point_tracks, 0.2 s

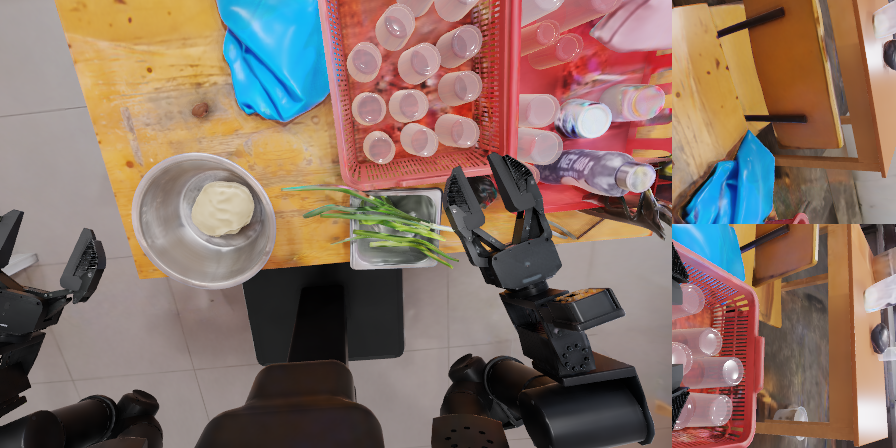R 189 -76 466, -35 -93 9, 93 -36 -2, 40. L -397 -15 491, 25 -96 15, 95 28 16, 82. Camera 738, -1 31 -95
0: (511.8, 250.9, 0.455)
1: (455.3, 175.4, 0.466)
2: (497.4, 159.4, 0.465)
10: (23.8, 297.0, 0.473)
11: (94.7, 223.6, 0.499)
12: (17.3, 203.3, 0.483)

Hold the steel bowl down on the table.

0: (471.1, 269.3, 0.453)
1: (415.7, 195.4, 0.484)
2: (451.2, 183.2, 0.488)
10: (37.4, 307.3, 0.473)
11: (121.7, 242.6, 0.531)
12: (49.3, 216.1, 0.507)
